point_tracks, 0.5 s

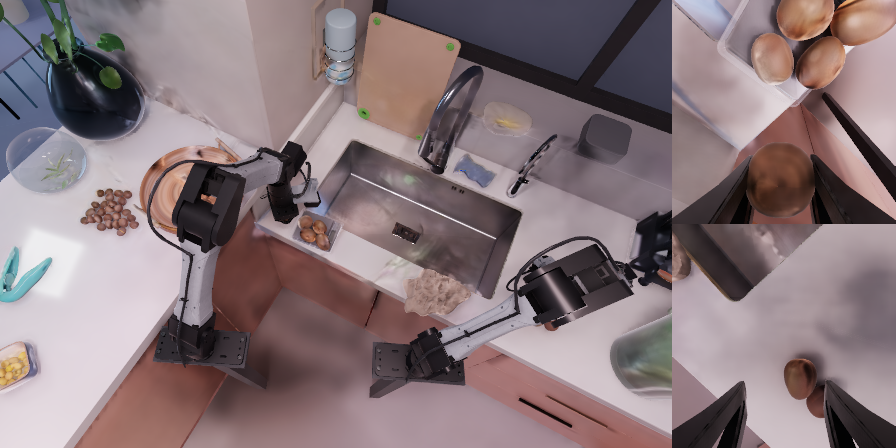R 533 197 1020, -12 29 95, 92 -31 22, 54. L -143 -26 1096, -2 45 89, 30 85 -43, 37. Camera 1094, 2 -46 -89
0: (570.7, 293.1, 0.907)
1: (527.5, 303.9, 1.012)
2: (550.4, 293.9, 1.028)
10: (280.8, 192.4, 0.989)
11: (287.8, 223.3, 1.084)
12: (282.9, 206.4, 1.108)

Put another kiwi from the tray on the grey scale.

0: (582.3, 300.1, 0.912)
1: (537.1, 312.4, 1.013)
2: (558.9, 302.0, 1.033)
10: (284.1, 200.9, 1.016)
11: (289.8, 230.2, 1.111)
12: (286.8, 213.6, 1.135)
